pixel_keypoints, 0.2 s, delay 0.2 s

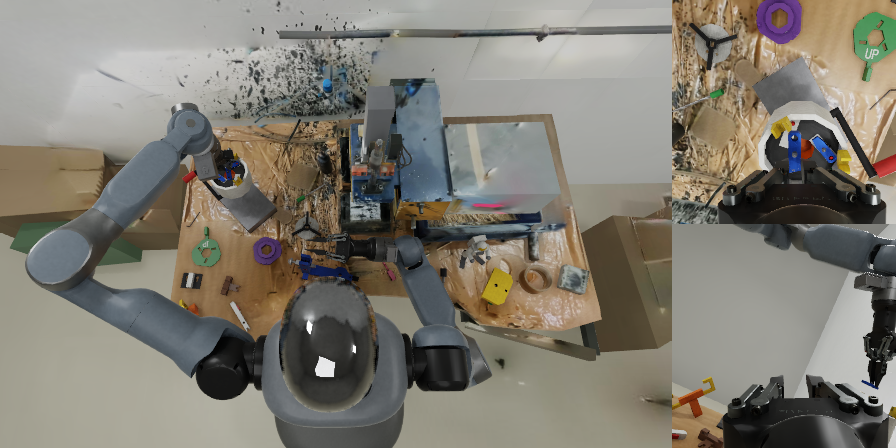R -78 61 1093, -99 -7 -14, 8 -99 -8, 24. L -323 -164 1126, -1 12 99, -97 25 -4, 13. Camera 1283, -1 -36 -93

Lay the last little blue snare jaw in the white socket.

R514535500473545500474518500 L381399507389418507395416506
